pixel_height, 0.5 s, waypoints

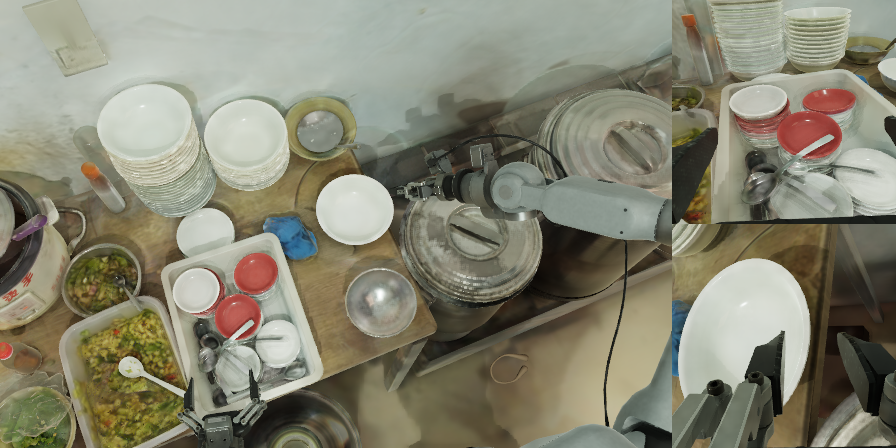R 138 1195 601, -65 70 31, 74 48 46, 37. L -205 1105 190, -14 25 96, 99 -2 14, 100. Camera 1280, 0 92 40, 100 0 0

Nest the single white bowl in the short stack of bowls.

R391190069500500500499
